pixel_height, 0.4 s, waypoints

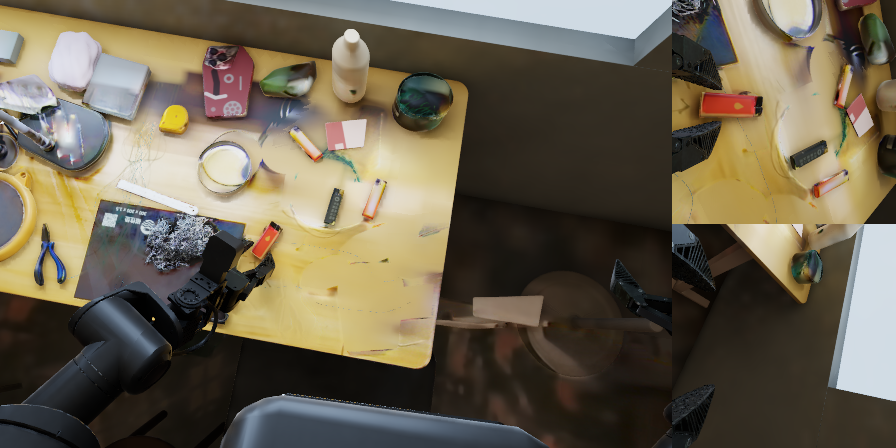R 496 764 111, -18 59 79, 97 -1 23, 95. L -151 911 125, 32 79 52, 85 0 -53, 37. Camera 928, 0 98 19, 100 0 0

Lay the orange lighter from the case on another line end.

L259249035500499500501
